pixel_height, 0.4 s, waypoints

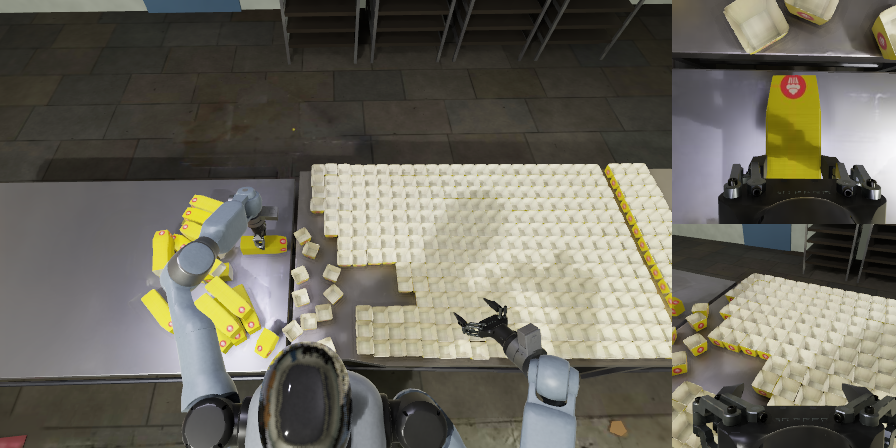R 394 1034 310, -33 59 74, 92 0 40, 103. L -294 1266 637, 0 100 0, 3 0 -100, 55. Camera 1328, 0 87 50, 100 0 0

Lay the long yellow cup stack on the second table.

L264245046500500500499
